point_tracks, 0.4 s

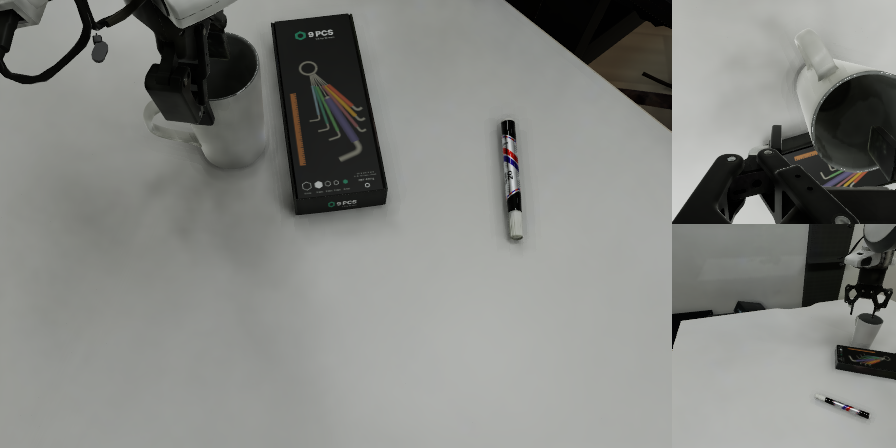R -113 -124 553, 2 38 92, 14 -92 38, 67. Camera 576, 0 -45 -89
0: (175.1, -14.4, 0.442)
1: (199.0, 126.7, 0.537)
2: (219.8, 45.3, 0.569)

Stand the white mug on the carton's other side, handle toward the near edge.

0: (177.0, 24.0, 0.471)
1: (199.3, 148.0, 0.566)
2: (217.3, 78.2, 0.596)
